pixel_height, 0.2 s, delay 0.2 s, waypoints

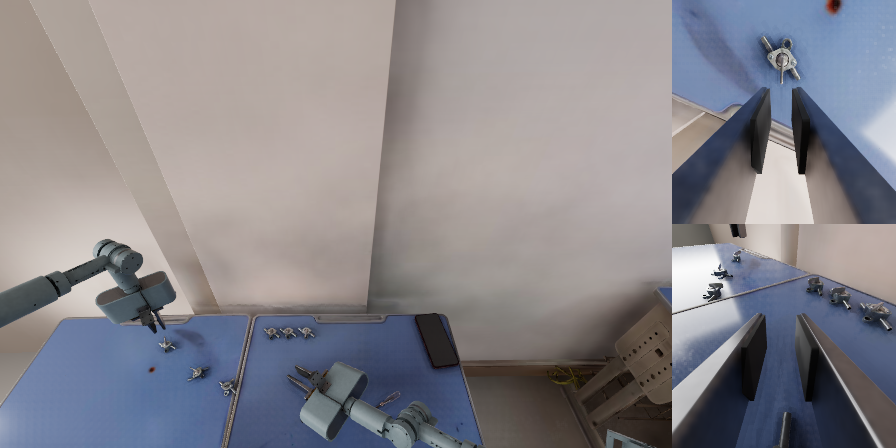R -107 837 363, -75 38 54, 58 0 81, 23. L -512 812 495, -1 100 1, -86 0 -51, 16. Base. Camera 872, 0 66 75, 100 1 0

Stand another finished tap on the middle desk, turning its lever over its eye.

R297376035500501500499 L165338036499500499499 B500500500
